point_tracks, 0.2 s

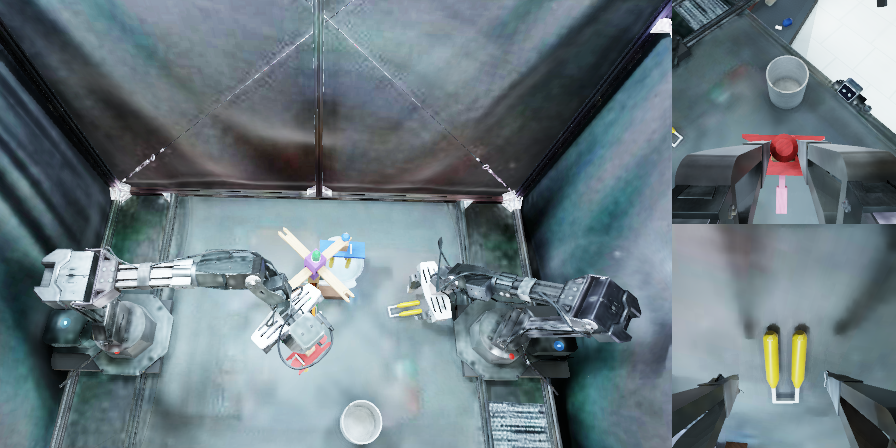R 210 214 1223, -29 45 84, 17 89 -42, 60. L -58 240 921, 38 74 56, -70 62 -34, 19. Camera 1228, 3 -43 -90
0: (436.2, 289.0, 1.122)
1: (411.1, 289.8, 1.240)
2: (418.4, 318.8, 1.206)
10: (280.3, 305.5, 0.854)
11: (300.2, 350.6, 0.914)
12: (314.3, 336.7, 0.927)

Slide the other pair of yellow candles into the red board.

0: (436.4, 289.4, 1.124)
1: (411.6, 290.1, 1.242)
2: (419.0, 319.5, 1.207)
10: (280.4, 305.5, 0.854)
11: (303.7, 347.1, 0.917)
12: (311.0, 340.0, 0.924)
